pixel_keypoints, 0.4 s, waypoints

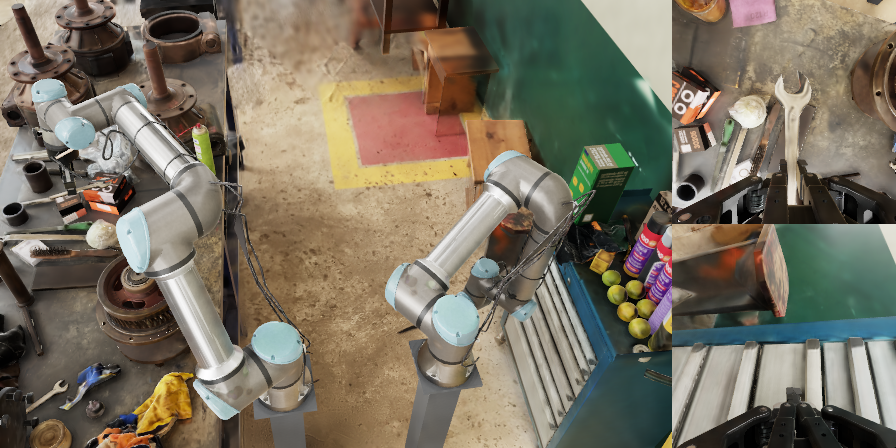R 645 177 2107, 78 -25 57, 23 -74 -64, 0. L -717 -95 1650, -12 72 68, 38 67 -64, 13. Camera 2138, 0 -68 -73

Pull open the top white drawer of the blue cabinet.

R671560459693534455694528454 L229395501238452503237444498
